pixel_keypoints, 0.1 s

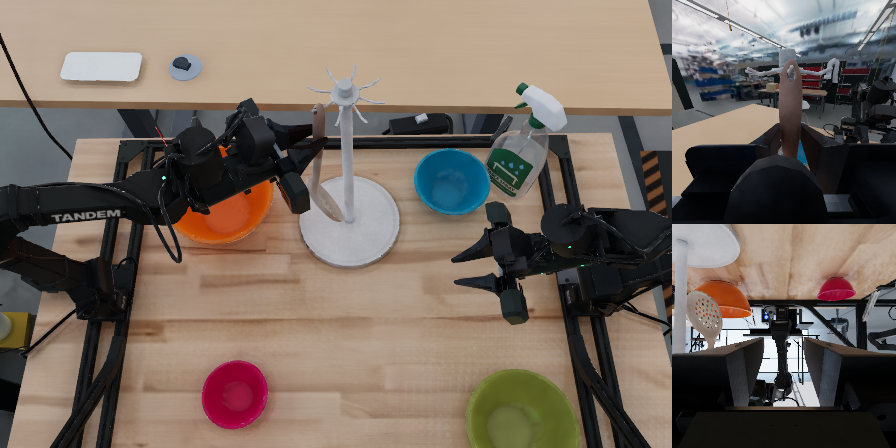R 201 75 859, -87 23 45, 2 90 -43, 33. L -29 -132 802, 87 -44 21, 49 79 -37, 22. Camera 1022, -2 -42 -91

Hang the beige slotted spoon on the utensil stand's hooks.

R700547500622545501625595499 L411420506486376507479361497
